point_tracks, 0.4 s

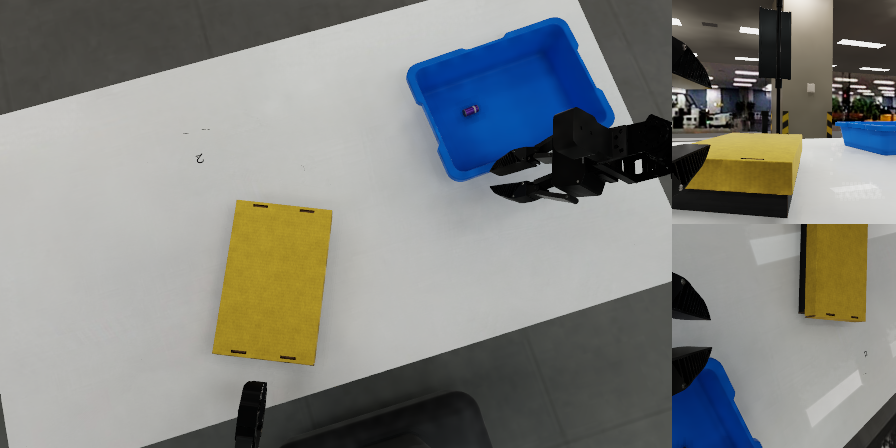R 246 -65 878, -64 13 75, 8 -97 24, 22. L -120 245 885, 11 -96 25, -1 25 97, 47. Camera 1024, 0 -24 -97
0: (579.2, 163.1, 0.787)
1: (501.8, 193.4, 0.873)
2: (502.2, 166.5, 0.883)
10: (243.6, 473.0, 0.855)
11: (258.4, 387.0, 0.918)
12: (252.8, 387.9, 0.853)

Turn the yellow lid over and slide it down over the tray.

0: (579.2, 163.1, 0.787)
1: (501.8, 193.6, 0.873)
2: (502.2, 166.4, 0.883)
10: (240.4, 481.8, 0.834)
11: (255.7, 393.2, 0.897)
12: (249.8, 394.4, 0.832)
